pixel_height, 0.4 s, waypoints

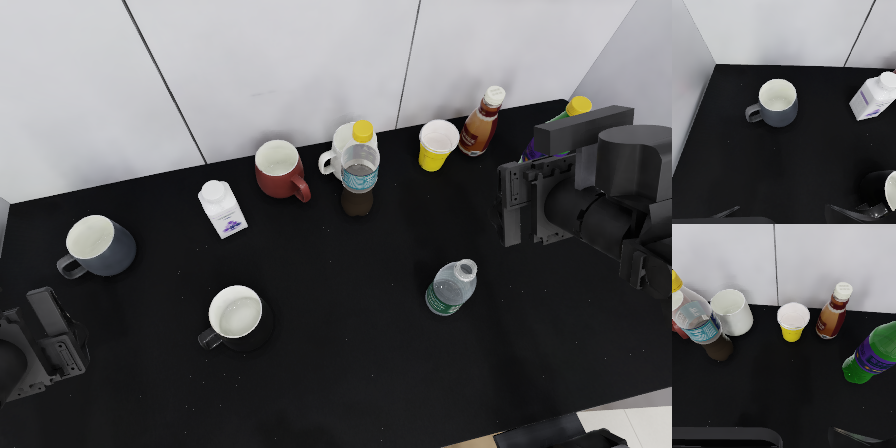R 244 513 264, -22 65 73, 96 -1 29, 74. L -345 527 91, -22 68 70, 96 1 29, 73. Camera 749, 0 90 43, 100 0 0

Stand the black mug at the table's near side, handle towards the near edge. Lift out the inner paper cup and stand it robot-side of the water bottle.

R510198228500496498443 L074343215496509498463
